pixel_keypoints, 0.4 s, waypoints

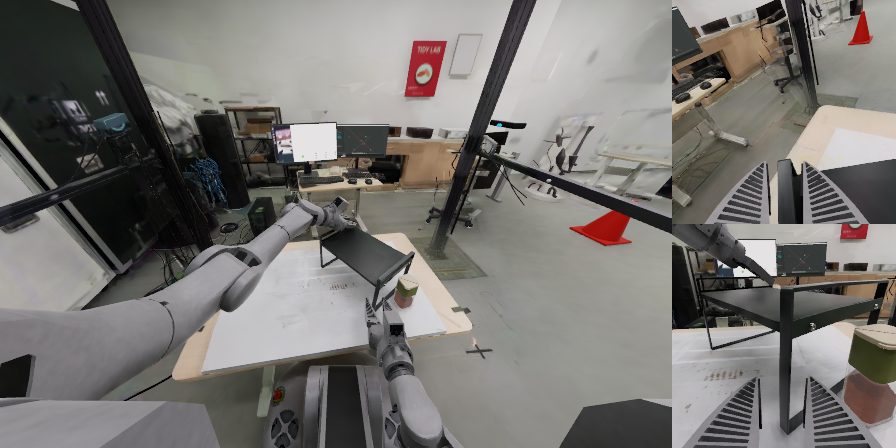R 136 269 666, -3 -28 96, 100 -2 3, 47. L 71 -11 929, 53 7 84, 65 61 -46, 35. Base. Camera 673, 0 -84 -55

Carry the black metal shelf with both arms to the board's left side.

R548650526536611522542611521 L502493506517498514514495497 B500500500
